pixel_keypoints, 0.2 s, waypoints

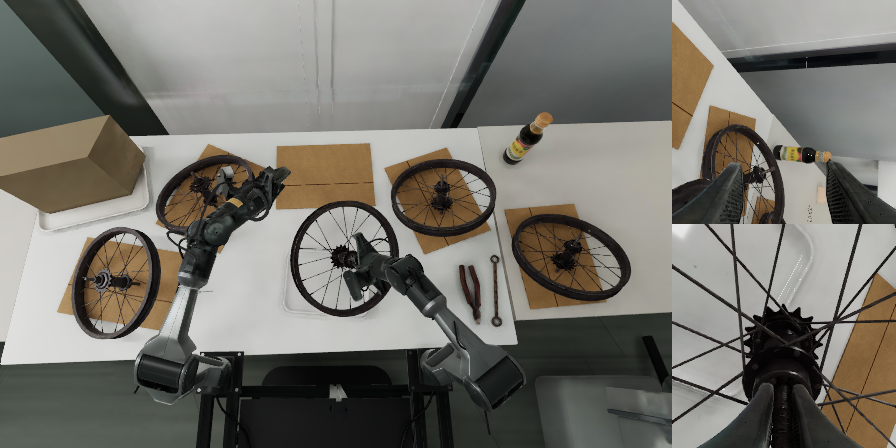R 54 96 1013, -40 -3 91, -40 -89 -20, 9. L -127 -103 893, 55 -54 63, 37 -52 -77, 45. Camera 1193, 1 -35 -94

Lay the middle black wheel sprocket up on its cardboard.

R545559473521542472518532470 L404447496449401485445424483
